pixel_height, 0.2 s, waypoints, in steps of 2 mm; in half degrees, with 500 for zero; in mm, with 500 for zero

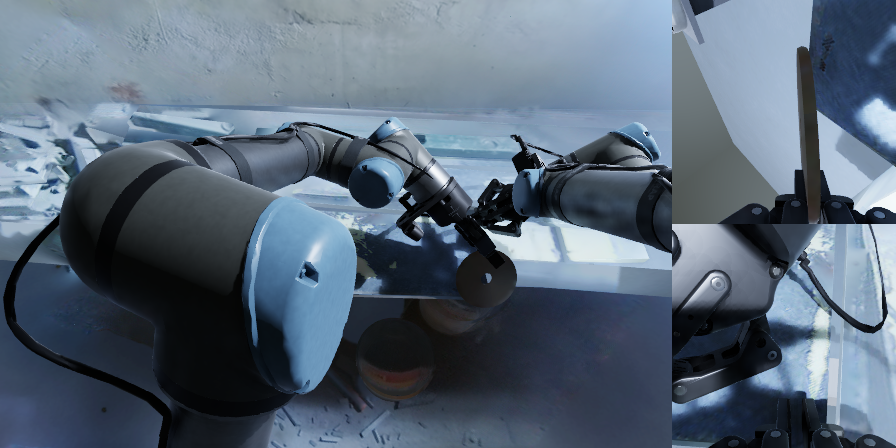R 259 707 443, -76 64 -7, -9 0 100, 11. L 277 671 339, 66 51 -55, 3 71 70, 7. Camera 1477, -2 85 53, 100 3 0

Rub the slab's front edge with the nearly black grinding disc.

R470224384499500500501 L485259403501501501493
